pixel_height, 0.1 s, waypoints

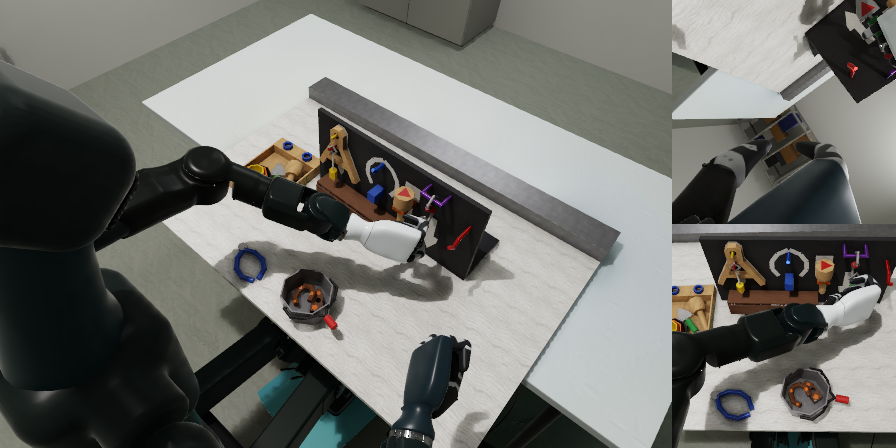R 185 687 307, 66 46 60, -35 -52 78, 22, tips -6 71 200, 0 112 197, -12 80 139, -35 88 135, -57 99 133. L 172 792 612, 59 51 63, 73 0 -68, 17, tips -15 88 186, -7 159 172, 5 111 123, 28 117 119, 51 127 115. Camera 942, 0 77 63, 100 0 0

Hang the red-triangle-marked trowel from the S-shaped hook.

R457351258501500500503t500500500i500499500r500500500 L418238139499500500483t500500500i500501500
